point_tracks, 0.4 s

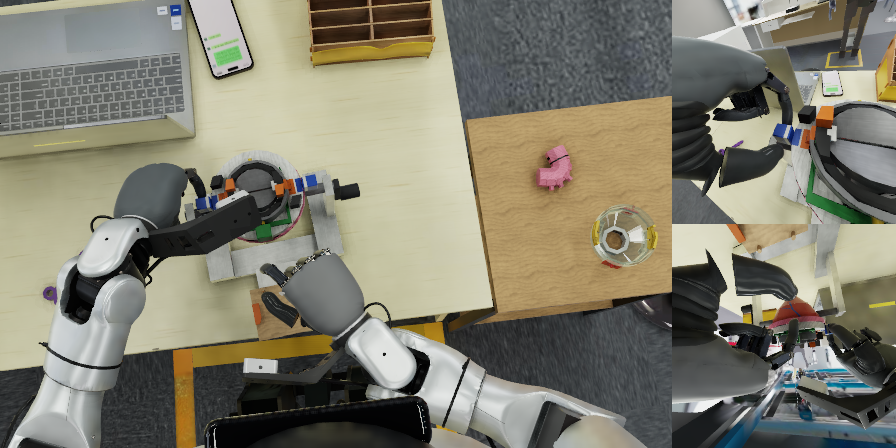R -92 79 1049, -67 -33 67, -7 -86 -50, 30, tips 68 93 119, 66 122 143, 46 91 76, 21 106 83, 1 113 79. L -180 -24 1062, 33 15 93, 19 96 -22, 24, tips 59 -110 98, 56 -133 123, 32 -104 59, 13 -114 66, -8 -116 61. Camera 1233, 0 -20 -98
0: (326.7, 320.2, 0.970)
1: (269.4, 298.2, 1.062)
2: (265.3, 267.5, 1.037)
3: (0.068, 0.093, 0.119)
4: (0.066, 0.122, 0.143)
5: (0.046, 0.091, 0.076)
6: (0.021, 0.106, 0.083)
7: (0.001, 0.113, 0.079)
10: (154.9, 188.7, 0.950)
11: (205.7, 221.4, 1.057)
12: (200.9, 190.8, 1.067)
13: (0.059, -0.110, 0.098)
14: (0.056, -0.133, 0.123)
15: (0.032, -0.104, 0.059)
16: (0.013, -0.114, 0.066)
17: (-0.008, -0.116, 0.061)

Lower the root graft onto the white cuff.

0: (326.6, 320.2, 0.969)
1: (269.6, 299.1, 1.063)
2: (265.2, 266.6, 1.036)
10: (149.1, 189.0, 0.946)
11: (201.2, 223.3, 1.052)
12: (196.0, 189.6, 1.063)
13: (0.059, -0.110, 0.097)
